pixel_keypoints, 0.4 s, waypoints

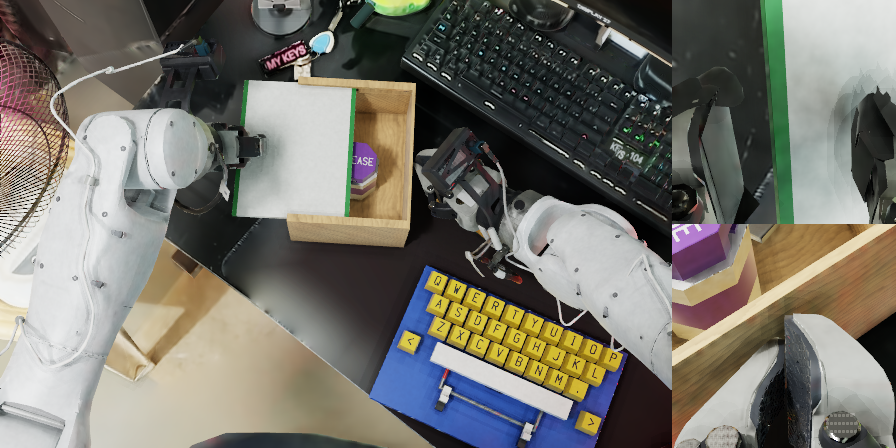R 105 -73 1061, -71 -45 54, 63 -75 20, 0. L -117 -97 1039, 30 -11 95, 95 -1 -30, 37. Camera 1079, 0 -26 -97

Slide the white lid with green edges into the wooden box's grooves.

R658475499577422499586405499 L384390500448385499404387501
